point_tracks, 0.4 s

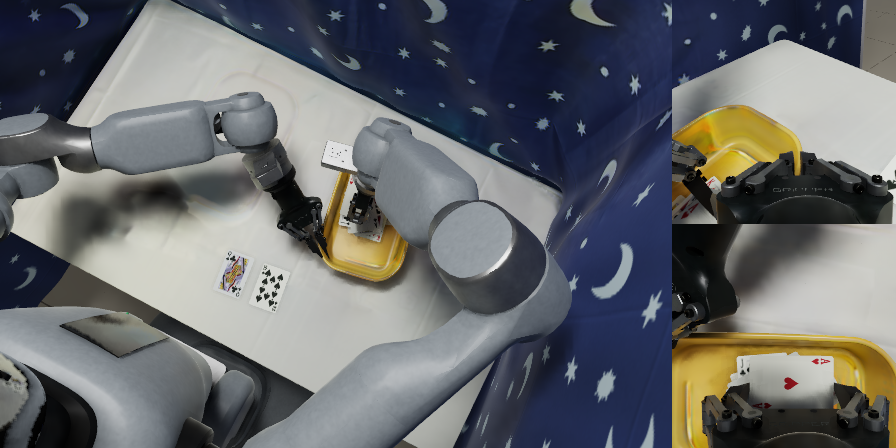R 47 -53 1141, -8 16 98, 27 -95 18, 85. L -20 62 1102, 46 79 42, -88 47 6, 7. Camera 1152, 0 -20 -98
0: (368.1, 183.0, 1.023)
1: (352.9, 222.1, 1.132)
2: (366.9, 172.5, 1.151)
10: (294.9, 206.2, 1.052)
11: (319.1, 259.6, 1.103)
12: (331.6, 252.9, 1.101)

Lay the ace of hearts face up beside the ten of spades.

0: (380.6, 193.1, 0.956)
1: (363.3, 232.6, 1.065)
2: (377.5, 181.5, 1.083)
10: (294.9, 206.1, 1.052)
11: (320.8, 258.7, 1.103)
12: (329.9, 253.8, 1.101)
